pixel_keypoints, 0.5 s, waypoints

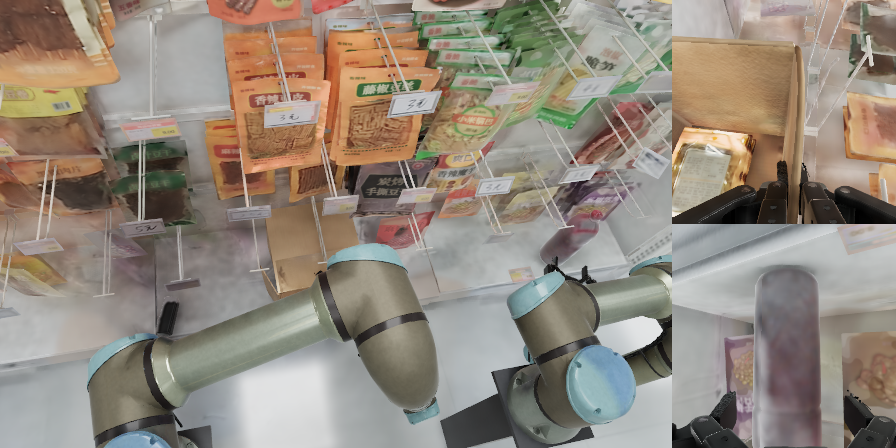R 723 120 1477, 31 -71 63, -94 -33 9, 87. L -40 143 1296, -68 -63 37, -2 -49 -87, 9. Camera 1561, 9 -49 -87

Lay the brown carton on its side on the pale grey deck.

R732604500750567500714548500 L516625501485573491486584510
